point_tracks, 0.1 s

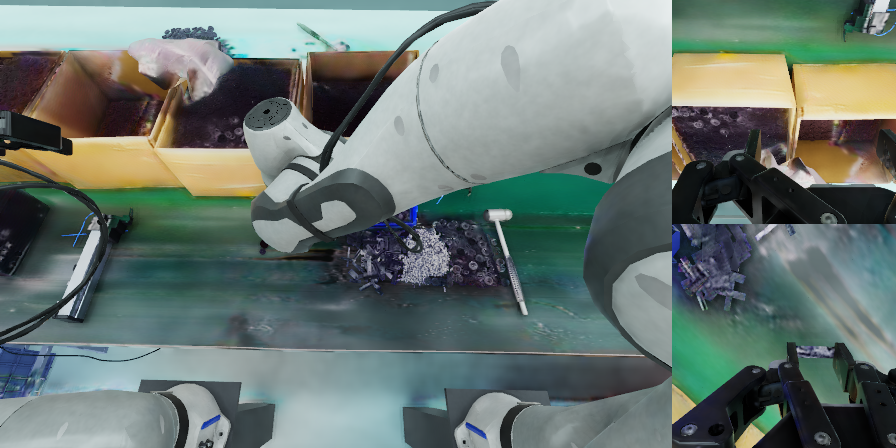R -69 7 729, 7 46 88, -70 65 -29, 32. L -405 -103 431, 1 1 100, -100 0 1, 88. Camera 713, 0 -47 -89
0: (296.9, 199.4, 0.623)
1: (314.4, 219.8, 0.736)
2: (297.8, 234.6, 0.722)
10: (-78.6, 118.1, 0.311)
11: (-1.4, 148.6, 0.431)
12: (77.0, 148.4, 0.430)

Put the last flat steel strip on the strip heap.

0: (338.2, 197.6, 0.604)
1: (345.1, 224.2, 0.712)
2: (336.7, 227.5, 0.709)
10: (-78.7, 118.1, 0.311)
11: (-1.5, 148.6, 0.431)
12: (76.9, 148.5, 0.430)
